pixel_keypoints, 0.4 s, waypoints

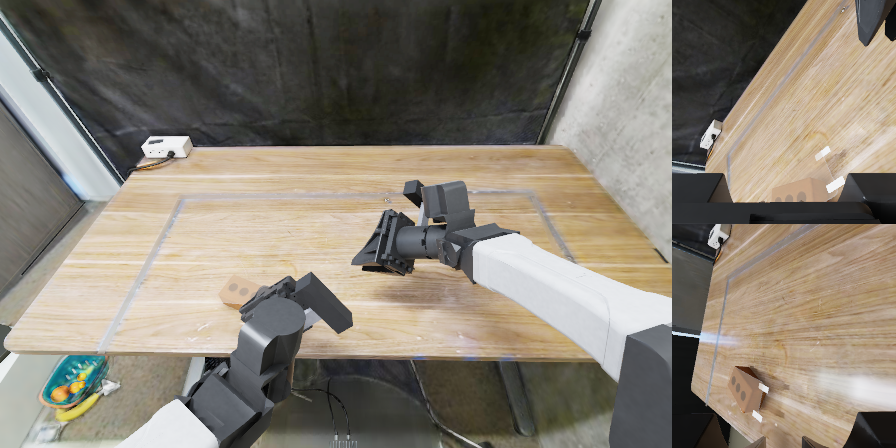R 50 79 606, -69 6 72, 68 41 61, 29. L -120 127 547, -2 -45 89, 61 70 37, 29. Camera 627, -2 -69 -73

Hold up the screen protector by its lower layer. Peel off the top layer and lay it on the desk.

R551571593490564546503582552 L428719557445648549432617540
